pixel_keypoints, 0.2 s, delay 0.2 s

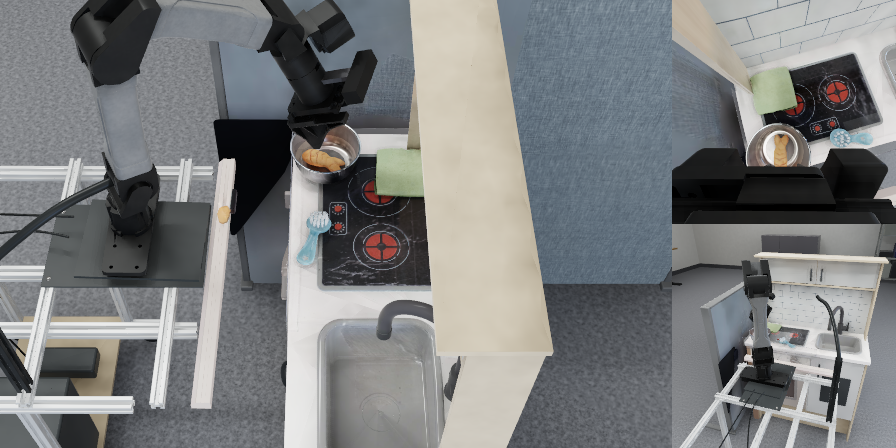R -30 -149 1472, 42 61 67, -27 79 -55, 39. Camera 1266, 1 -58 -81

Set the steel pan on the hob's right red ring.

R436334476478377481464425486
